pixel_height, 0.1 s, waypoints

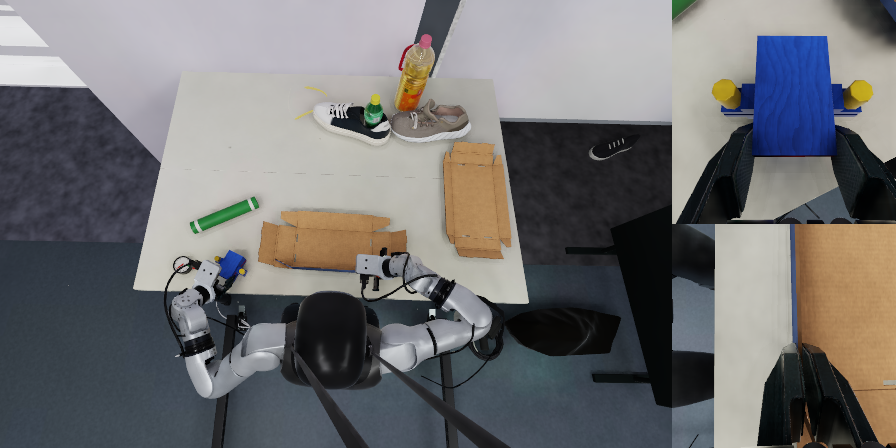R 92 948 186, -58 81 9, 6 -7 100, 2. L -300 964 179, 32 71 63, 89 0 -45, 46. Camera 1000, 2 95 33, 100 -2 0

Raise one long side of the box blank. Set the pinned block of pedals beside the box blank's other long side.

R363277052495497500498 L226274036500500500454
